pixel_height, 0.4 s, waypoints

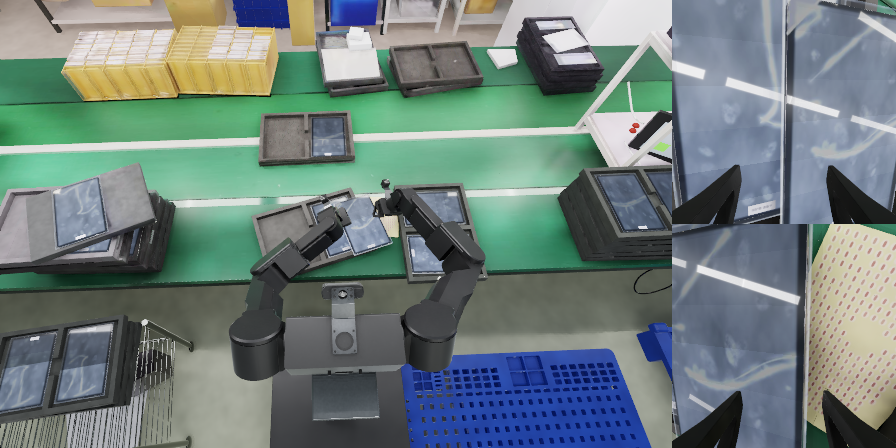R 188 1226 723, -40 91 10, 88 35 32, 54. L 24 1211 667, 24 91 33, 88 -35 32, 56. Camera 1309, 1 88 48, 100 -1 0

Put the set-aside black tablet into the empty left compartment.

R381213087501500500499 L342223094502500501499
